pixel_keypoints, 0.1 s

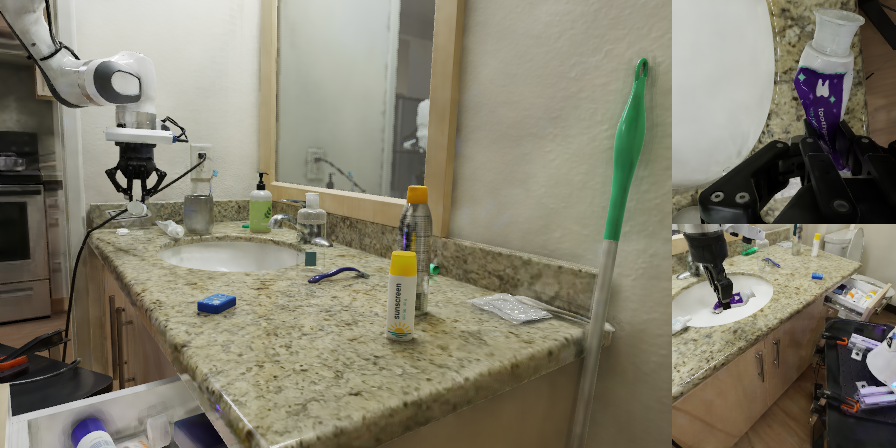R -474 -43 1061, -5 99 12, -93 0 -37, 22. Camera 235, 3 -99 -15

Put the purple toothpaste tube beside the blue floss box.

R312389479317467477308466486
